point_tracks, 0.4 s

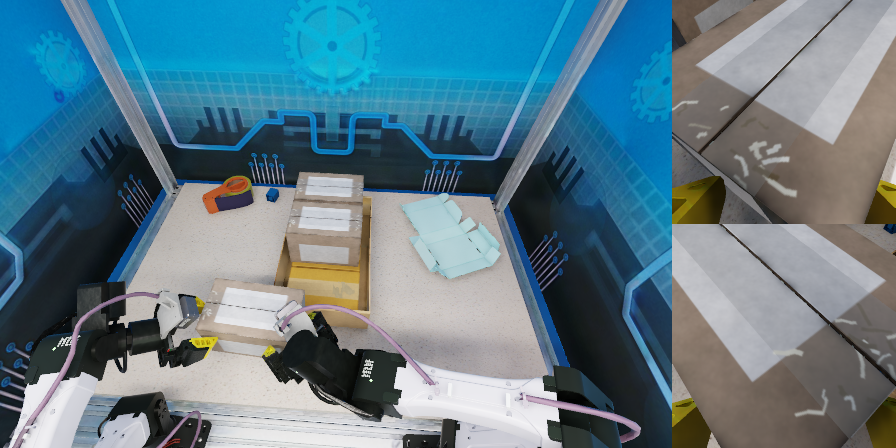R -92 222 643, -57 -11 81, 73 -53 43, 76. L -257 201 648, 76 2 66, 45 71 -54, 67. Camera 818, 0 -65 -76
0: (322.0, 364.4, 0.545)
1: (269.9, 353.2, 0.622)
2: (308.0, 320.1, 0.663)
10: (137.8, 337.4, 0.569)
11: (212.5, 344.6, 0.624)
12: (202.3, 306.5, 0.671)

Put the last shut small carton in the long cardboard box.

0: (316.4, 347.5, 0.503)
1: (254.1, 336.2, 0.566)
2: (294.4, 301.8, 0.614)
10: (131.4, 325.1, 0.544)
11: (209.6, 336.8, 0.590)
12: (202.3, 297.9, 0.641)
